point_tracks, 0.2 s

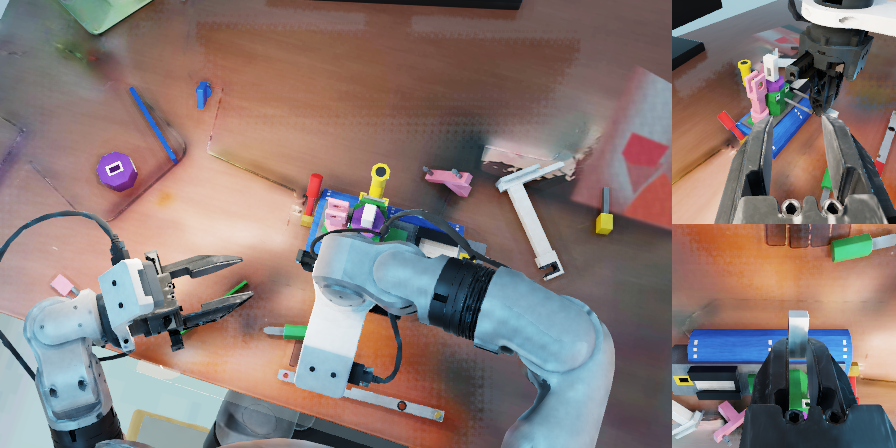R 12 75 885, 0 23 97, -96 -27 6, 12. L -97 54 815, 94 -28 22, 33 91 -26, 32. Camera 961, 0 -23 -97
0: (349.6, 276.2, 0.768)
1: (362.0, 299.1, 0.884)
2: (333.2, 290.9, 0.886)
10: (114.3, 316.3, 0.789)
11: (244.7, 304.3, 0.808)
12: (228.8, 254.8, 0.822)

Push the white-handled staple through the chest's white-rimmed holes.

0: (351.6, 271.6, 0.769)
1: (357.2, 295.9, 0.885)
2: (339.1, 290.7, 0.886)
10: (114.3, 316.2, 0.789)
11: (244.7, 304.3, 0.808)
12: (228.8, 254.8, 0.822)
